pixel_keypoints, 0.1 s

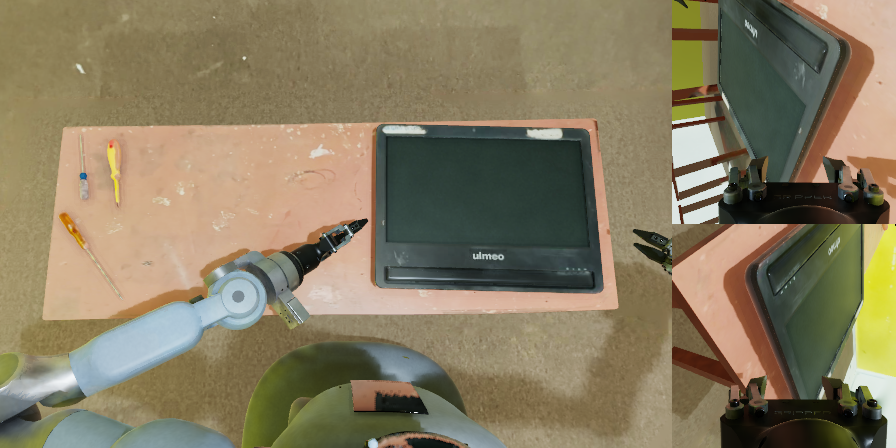R 591 31 1013, -62 -45 64, -47 -44 -76, 61. L 40 8 1018, 68 -39 62, -48 40 78, 60. Camera 1095, 0 -23 -97

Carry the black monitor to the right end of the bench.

done
